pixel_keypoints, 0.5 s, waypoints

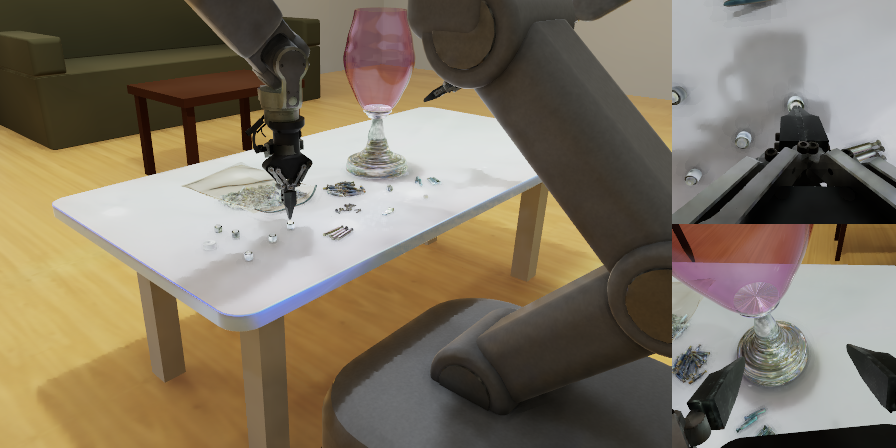R 230 -304 1365, -71 35 61, 50 -36 79, 88. L -90 -16 1110, 1 92 40, 90 -18 40, 0. Camera 452, 0 -92 -40

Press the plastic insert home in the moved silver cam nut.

L452405502460491502450494502
